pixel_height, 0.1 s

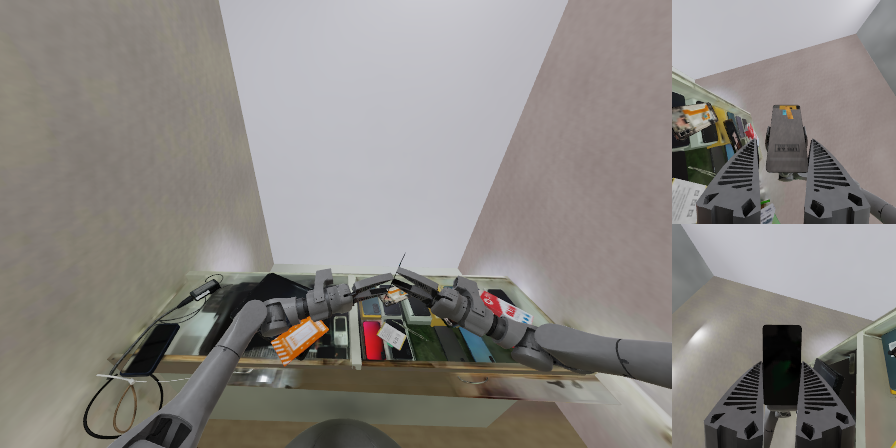R 194 442 436, -84 -15 51, 3 94 33, 64. L 150 455 420, 97 -11 24, -3 -94 -33, 91. Base. Camera 662, 0 50 87, 100 0 0

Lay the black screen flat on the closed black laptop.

R399278220500500500491 L386284209500500500502
